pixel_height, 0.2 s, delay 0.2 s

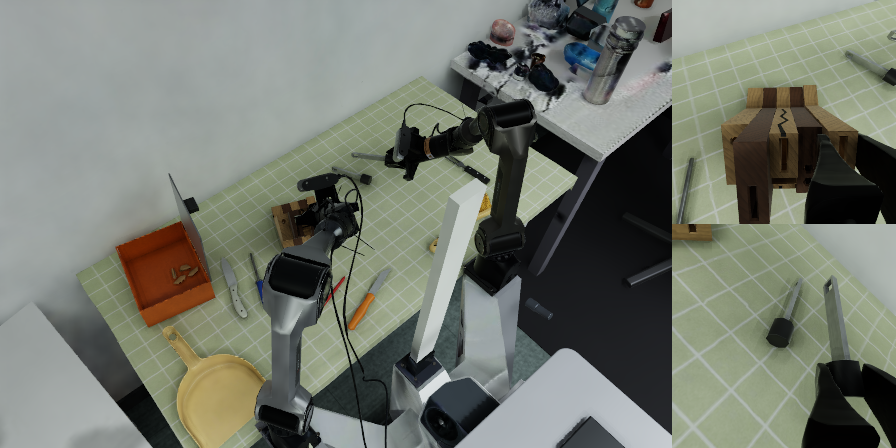R 148 1076 1046, -67 65 36, 15 -36 92, 28. L -34 1014 819, -20 70 69, 96 -1 29, 22. Camera 1147, 0 79 61, 100 0 0

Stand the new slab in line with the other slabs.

R391159071500500500489 L322211130499500500515
